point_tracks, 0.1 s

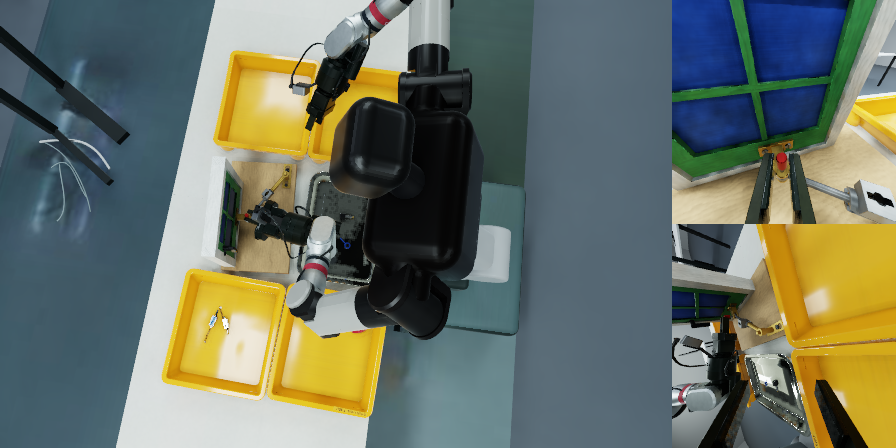R -66 -301 1390, -37 73 57, 37 -44 81, 63. L -261 -24 1384, -92 -25 30, 32 -93 19, 11. Camera 1457, 0 -20 -98
0: (328.4, 88.4, 1.322)
1: (308.3, 128.0, 1.357)
2: (319.5, 120.6, 1.424)
10: (284.6, 226.3, 1.348)
11: (251.0, 211.2, 1.387)
12: (247.3, 220.9, 1.381)

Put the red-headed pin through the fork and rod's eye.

0: (328.5, 88.4, 1.322)
1: (308.3, 128.0, 1.357)
2: (319.5, 120.6, 1.424)
10: (284.6, 226.5, 1.350)
11: (250.4, 213.1, 1.387)
12: (248.1, 219.3, 1.384)
